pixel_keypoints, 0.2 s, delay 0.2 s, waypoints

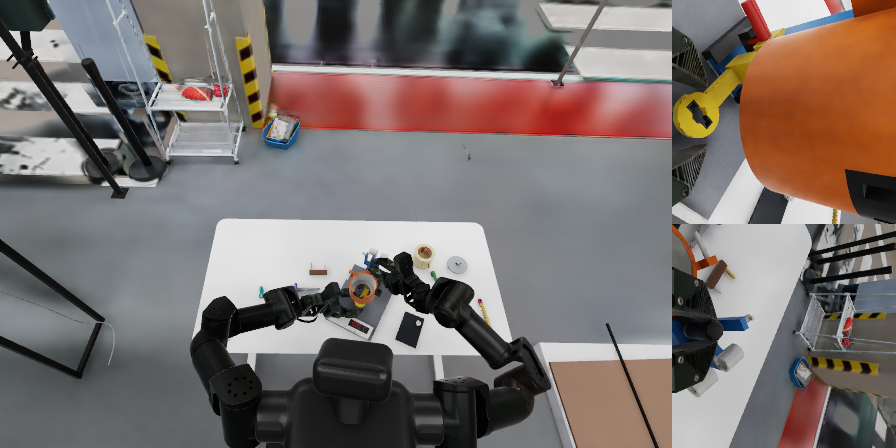R 135 135 1310, -47 -33 82, 84 -43 32, 18. L 92 302 1447, 82 7 57, 30 79 -53, 52. Camera 1399, 2 -56 -83

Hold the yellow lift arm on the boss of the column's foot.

R559581505535561505542556503 L498619500528632498521602503
